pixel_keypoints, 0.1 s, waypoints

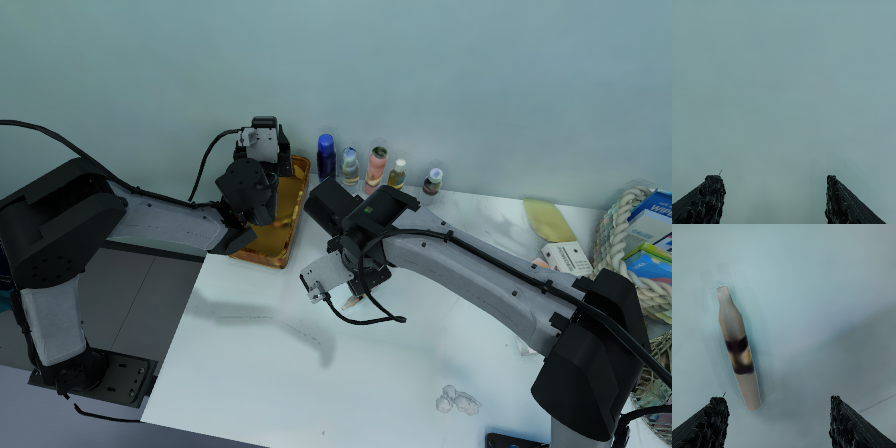R 33 88 655, -6 37 93, -50 -81 29, 51. L -136 -184 701, -2 -88 47, 100 0 5, 51. Camera 710, 0 -50 -87

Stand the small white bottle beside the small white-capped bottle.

R527553500536608492515565498 L426436500450362500412361500
